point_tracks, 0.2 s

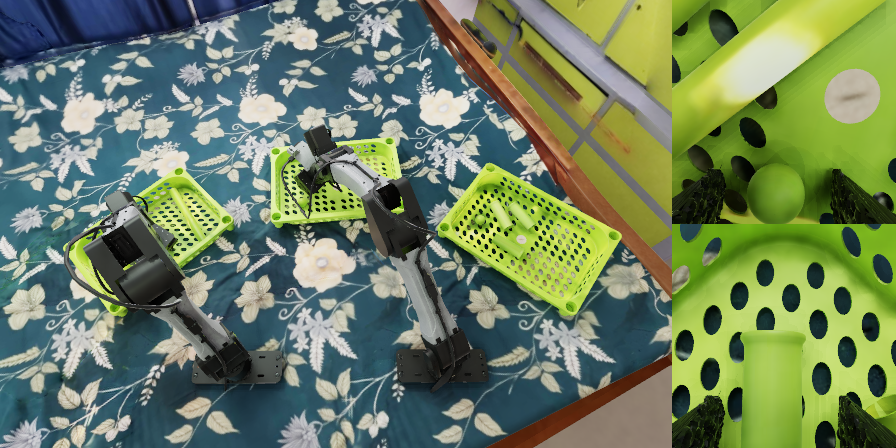R -82 -127 1148, -40 9 91, 65 -68 35, 56. L -461 85 1049, -15 38 91, 50 -76 40, 55. Camera 966, -2 -48 -88
0: (322.8, 170.9, 1.038)
1: (298.3, 188.3, 1.134)
2: (316.2, 171.4, 1.161)
10: (146.8, 240.7, 0.940)
11: (169.4, 245.3, 1.064)
12: (149.9, 268.1, 1.034)

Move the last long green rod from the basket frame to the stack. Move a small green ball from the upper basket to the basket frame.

0: (322.7, 171.0, 1.038)
1: (298.6, 188.0, 1.135)
2: (315.9, 171.7, 1.160)
10: (146.8, 240.7, 0.940)
11: (168.9, 245.8, 1.064)
12: (150.3, 267.5, 1.035)
